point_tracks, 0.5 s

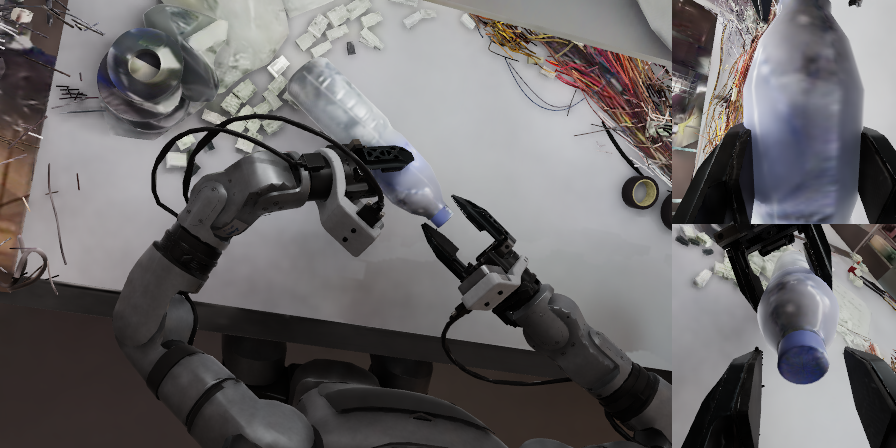R 125 -8 788, -70 -71 8, 60 -65 -45, 45. L 70 -61 790, 84 -11 54, -43 48 77, 48. Camera 869, 21 11 -97
0: (519.1, 291.0, 0.778)
1: (425.4, 235.1, 0.802)
2: (463.4, 198.1, 0.773)
10: (307.5, 178.5, 0.725)
11: (381.9, 186.4, 0.816)
12: (411.3, 154.8, 0.763)

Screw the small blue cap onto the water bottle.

0: (550.4, 308.1, 0.792)
1: (457.4, 252.7, 0.816)
2: (495.9, 217.1, 0.787)
10: (291.9, 188.7, 0.722)
11: (382.5, 176.9, 0.787)
12: (390.6, 164.7, 0.766)
